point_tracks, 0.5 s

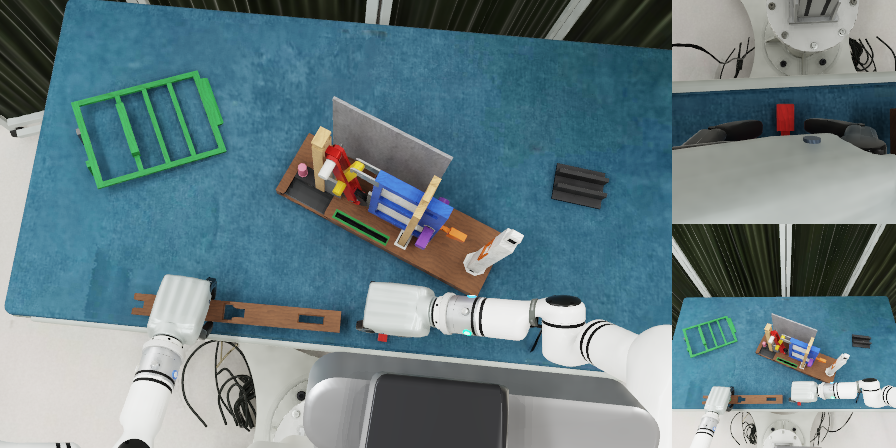R 84 183 1069, -4 50 87, -99 -14 4, 32, tips -9 75 133, -8 129 139, -15 90 84, -33 89 79, -52 94 76. L -214 147 1062, 21 22 95, 9 -97 21, 36, tips -7 65 136, -5 122 143, 6 84 87, 23 85 82, 42 91 79. Camera 1118, 0 -21 -98
0: (393.4, 303.9, 0.965)
1: (400.1, 333.2, 1.068)
2: (370.1, 328.8, 1.070)
3: (-0.009, 0.075, 0.133)
4: (-0.008, 0.129, 0.139)
5: (-0.015, 0.090, 0.084)
6: (-0.033, 0.089, 0.079)
7: (-0.052, 0.094, 0.076)
10: (178.7, 303.4, 0.948)
11: (212.2, 294.3, 1.068)
12: (208.0, 327.2, 1.057)
13: (-0.007, 0.065, 0.136)
14: (-0.005, 0.122, 0.143)
15: (0.006, 0.084, 0.087)
16: (0.023, 0.085, 0.082)
17: (0.042, 0.091, 0.079)

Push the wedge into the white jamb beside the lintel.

0: (392.1, 309.0, 0.982)
1: (398.9, 337.2, 1.085)
2: (369.6, 333.2, 1.087)
10: (178.6, 303.5, 0.948)
11: (210.8, 304.8, 1.065)
12: (209.3, 316.6, 1.060)
13: (-0.007, 0.064, 0.136)
